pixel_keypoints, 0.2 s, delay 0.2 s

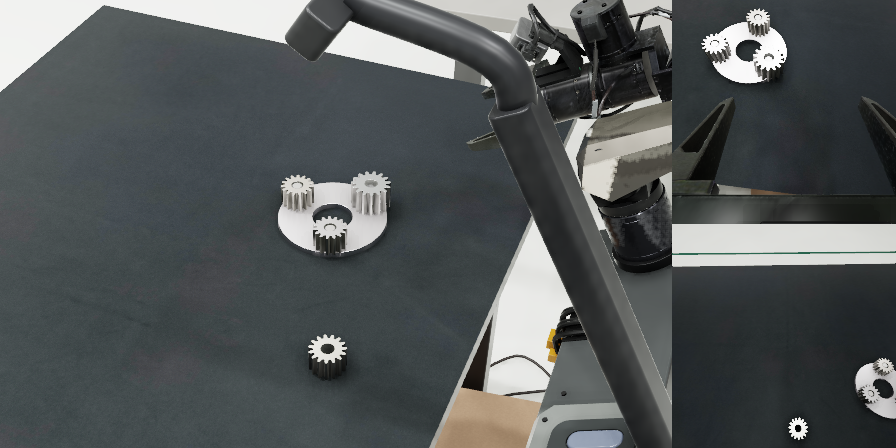R 176 -125 1214, -82 20 53, 28 -67 69, 93. Camera 841, 0 -76 -65

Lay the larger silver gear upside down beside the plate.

R690287510611415506603330501
